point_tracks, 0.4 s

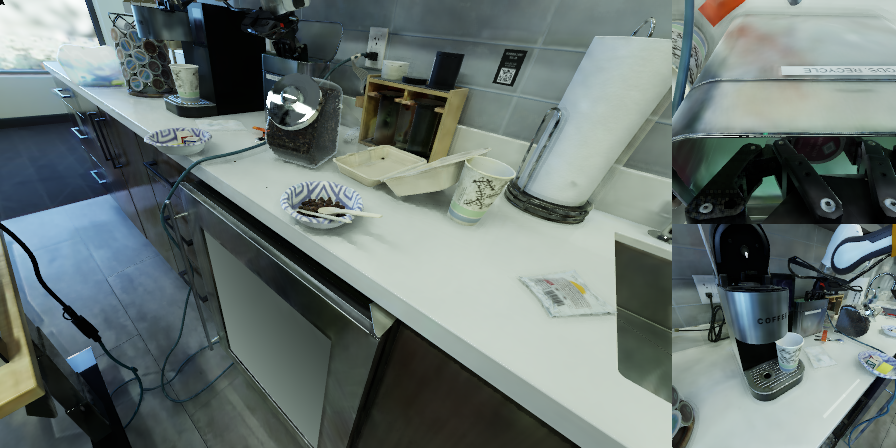R -126 -481 879, 17 61 78, -70 -48 53, 50. Camera 282, 10 -82 -56
0: (285.4, 31.9, 0.786)
1: (304.0, 77.0, 0.861)
2: (290.3, 72.8, 0.897)

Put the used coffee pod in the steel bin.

0: (286.5, 36.6, 0.802)
1: (301.9, 78.9, 0.886)
2: (296.1, 77.4, 0.902)
